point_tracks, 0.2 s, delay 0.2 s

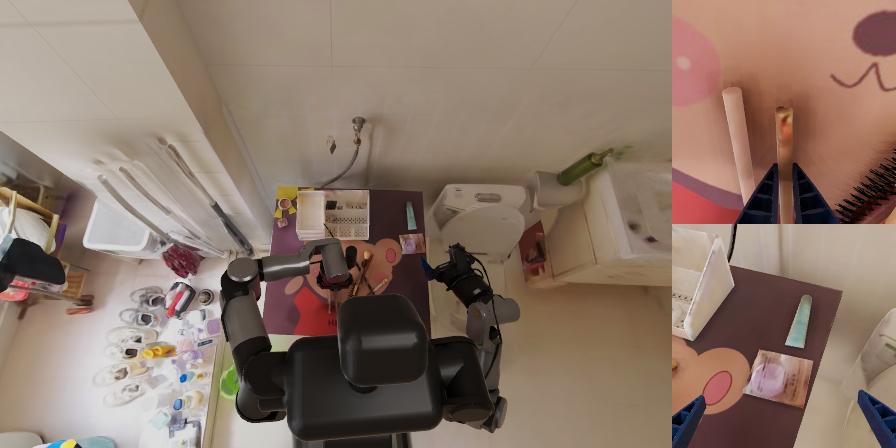R 335 101 1149, -30 -50 82, 93 -33 14, 101. L -1 238 1259, 1 46 89, 100 -4 1, 8. Camera 1273, -1 -37 -93
0: (458.6, 277.0, 1.051)
1: (420.9, 260.7, 1.140)
2: (453.5, 248.3, 1.158)
10: (335.5, 279.0, 1.152)
11: (339.7, 289.5, 1.259)
12: (331.9, 289.8, 1.258)

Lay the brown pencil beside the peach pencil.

10: (335.5, 279.1, 1.153)
11: (341.8, 289.4, 1.260)
12: (329.9, 289.9, 1.260)
